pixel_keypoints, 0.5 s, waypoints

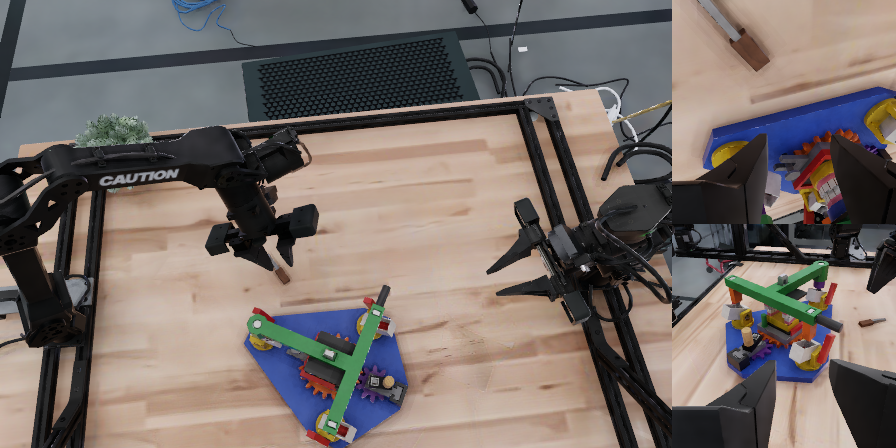R 232 80 725, -89 41 20, -30 -86 40, 29. L -92 64 839, 32 73 60, 94 -19 -27, 31. Camera 884, -2 -41 -91

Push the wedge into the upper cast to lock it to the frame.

R745534500668606501656563499 L402463574446533571422557541
